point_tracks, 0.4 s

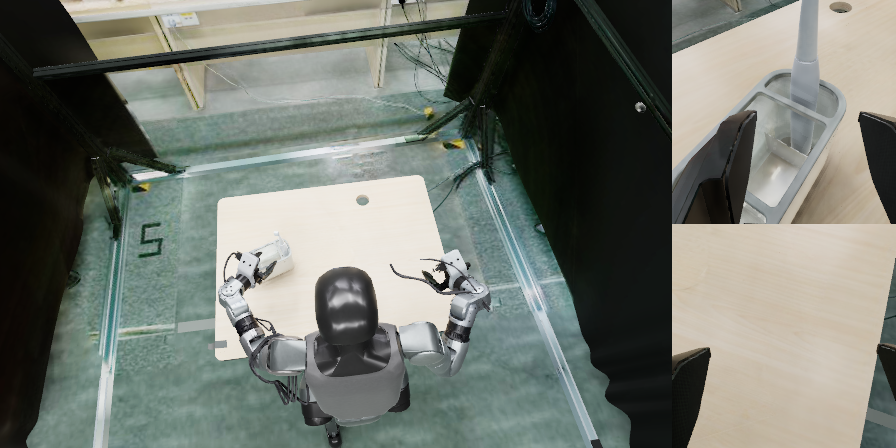R 292 122 1114, -37 -34 86, 89 -41 22, 82. L -212 107 1187, 50 -53 69, 84 48 -25, 49. Camera 1263, -2 -46 -89
0: (464.6, 286.4, 1.010)
1: (422.5, 274.1, 1.103)
2: (451.7, 258.8, 1.125)
10: (241.0, 283.7, 1.105)
11: (276.2, 264.7, 1.178)
12: (258.2, 253.4, 1.195)

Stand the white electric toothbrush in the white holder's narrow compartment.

done
